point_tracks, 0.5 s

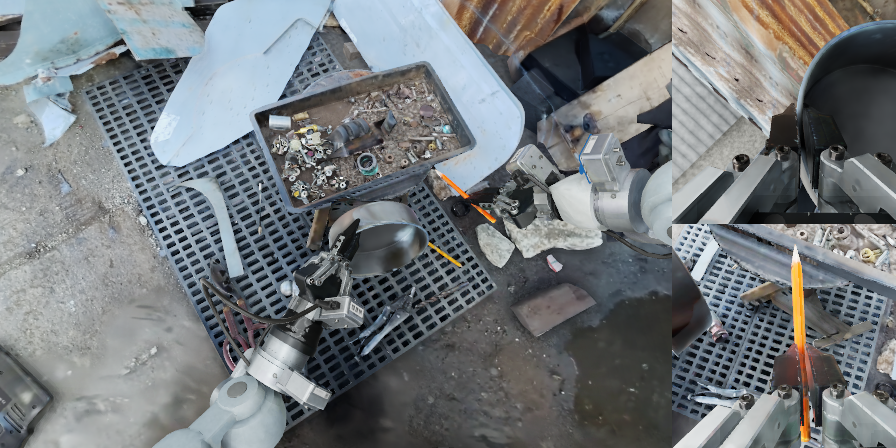R 215 -41 733, -57 -5 82, 59 -73 36, 6. L 30 2 660, 48 -85 20, 60 49 63, 5. Camera 1006, 13 -34 -93
0: (542.0, 199.1, 0.635)
1: (467.4, 204.2, 0.729)
2: (475.1, 192.8, 0.738)
10: (315.8, 299.9, 0.636)
11: (361.9, 229.8, 0.668)
12: (352.0, 221.3, 0.652)

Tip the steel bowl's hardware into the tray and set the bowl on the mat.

0: (542.1, 199.0, 0.635)
1: (468.3, 202.8, 0.730)
2: (474.4, 194.0, 0.737)
10: (316.4, 302.8, 0.681)
11: (353.2, 241.1, 0.739)
12: (344.5, 233.8, 0.731)
